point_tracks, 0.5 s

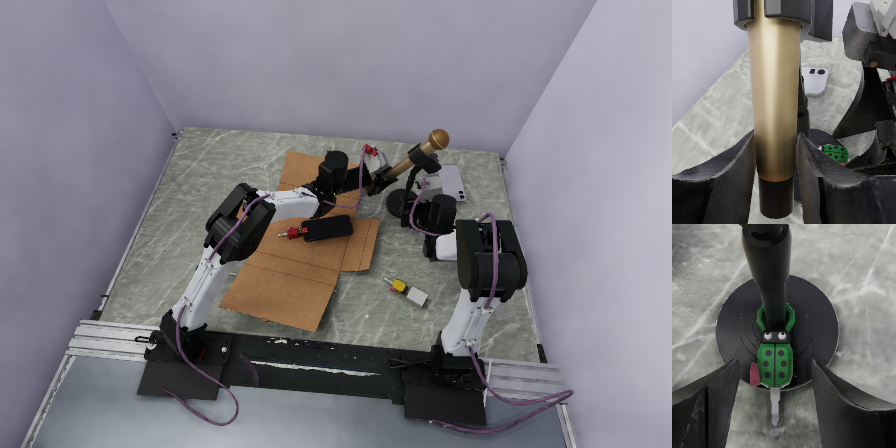R 222 -47 1071, -22 -56 80, 97 -18 14, 54. L 157 -138 990, 94 -28 19, 33 89 -33, 28. Camera 924, 2 -53 -85
0: (427.3, 231.4, 0.975)
1: (398.6, 210.4, 1.066)
2: (422.0, 206.0, 1.076)
10: (352.3, 185.2, 0.968)
11: (396.2, 181.3, 0.982)
12: (389.6, 166.7, 0.998)

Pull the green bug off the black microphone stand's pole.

0: (427.3, 231.4, 0.975)
1: (407.2, 208.8, 1.070)
2: (413.5, 207.6, 1.072)
10: (352.2, 185.1, 0.968)
11: (394.2, 177.0, 0.987)
12: (391.5, 170.9, 0.993)
